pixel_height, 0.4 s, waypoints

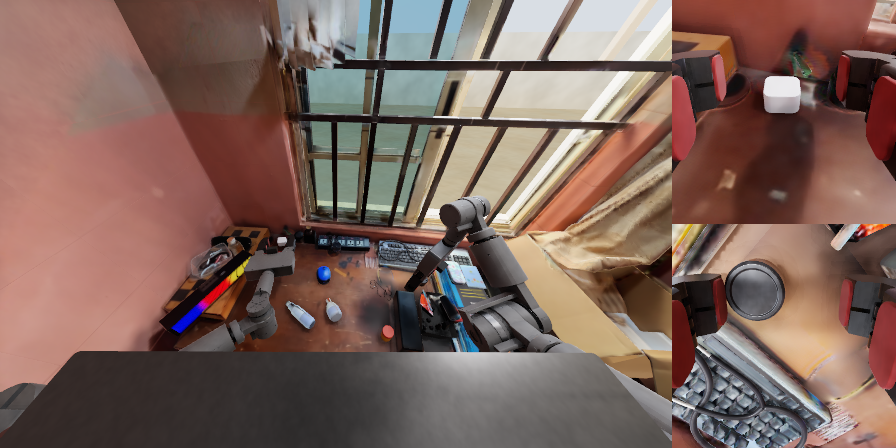R 370 761 448, -3 100 9, -79 3 -61, 106. L -291 714 648, -14 37 92, 99 4 14, 106. Base. Head 0 43. Camera 795, 0 68 73, 100 0 0

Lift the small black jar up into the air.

R416280032500532502499 B500500500 E500500
